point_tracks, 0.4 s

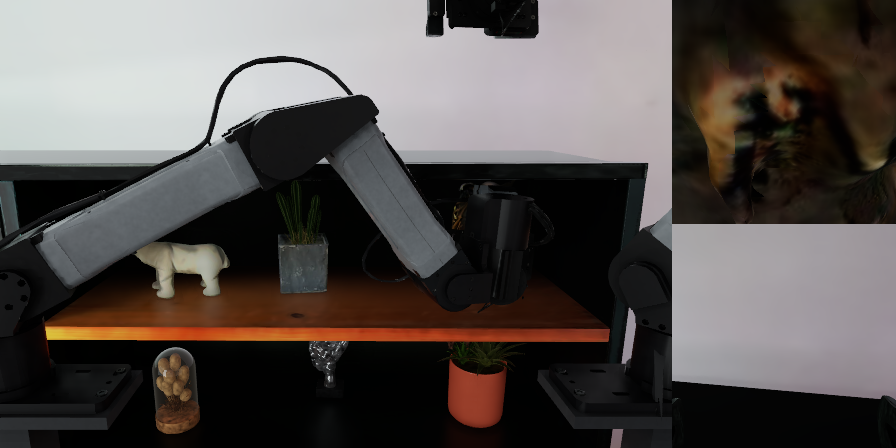R 180 -275 681, -12 0 99, 99 -2 12, 98. L 226 31 754, 17 -20 97, 99 5 -16, 77. Camera 494, 0 -98 -22
0: (504.0, -12.8, 0.562)
1: (423.7, 27.3, 0.674)
2: (504.2, 29.9, 0.688)
10: (492.5, 265.5, 0.638)
11: (514.2, 245.7, 0.746)
12: (449.5, 242.4, 0.762)

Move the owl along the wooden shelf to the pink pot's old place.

0: (504.1, -12.5, 0.562)
1: (423.8, 27.2, 0.674)
2: (504.3, 30.0, 0.688)
10: (501.4, 274.4, 0.640)
11: (509.6, 252.9, 0.750)
12: (472.0, 250.7, 0.761)
